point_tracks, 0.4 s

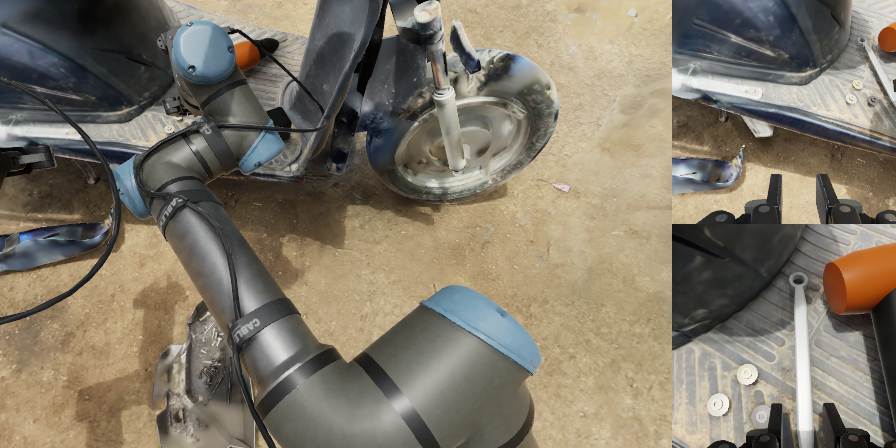R -265 -230 777, -32 -7 94, 90 -32 29, 30. L -422 -90 549, -10 -22 97, 98 -16 7, 25. Camera 1008, 0 -41 -91
0: (202.9, 93.8, 0.663)
1: (190.1, 111.7, 0.770)
2: (215.3, 105.9, 0.784)
10: (-32.8, 166.9, 0.433)
11: (53.1, 157.9, 0.551)
12: (20.0, 162.7, 0.548)

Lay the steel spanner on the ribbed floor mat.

0: (200.0, 101.4, 0.571)
1: (185.9, 120.3, 0.677)
2: (214.2, 113.5, 0.691)
10: (-32.7, 166.9, 0.433)
11: (53.4, 157.9, 0.551)
12: (19.9, 162.8, 0.548)
